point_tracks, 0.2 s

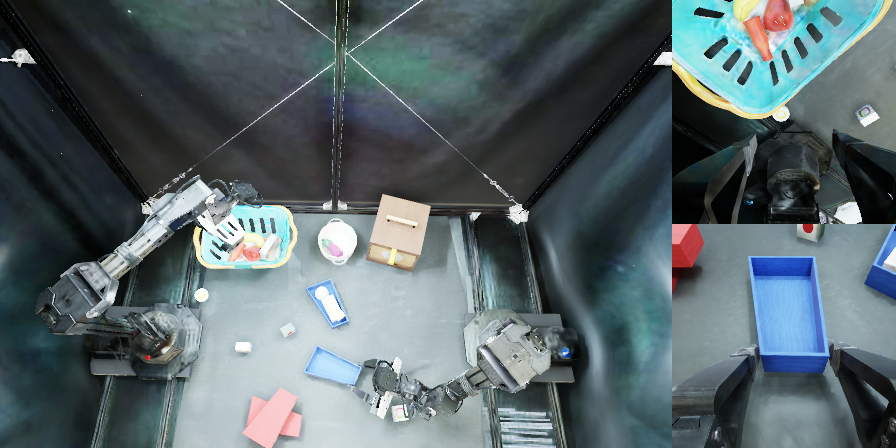R 52 406 1158, -85 -13 52, 38 -82 43, 53. L -288 44 1083, -4 47 88, 74 60 -29, 62. Camera 1252, 2 -43 -90
0: (396.5, 390.1, 1.097)
1: (350.4, 388.9, 1.143)
2: (360.2, 362.6, 1.174)
10: (210.7, 218.6, 0.977)
11: (232.2, 251.6, 1.072)
12: (210.5, 231.6, 1.095)

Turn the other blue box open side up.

0: (397.5, 389.8, 1.106)
1: (352.5, 388.2, 1.157)
2: (361.9, 363.0, 1.186)
10: (210.8, 218.8, 0.977)
11: (232.2, 251.7, 1.072)
12: (210.5, 231.7, 1.095)
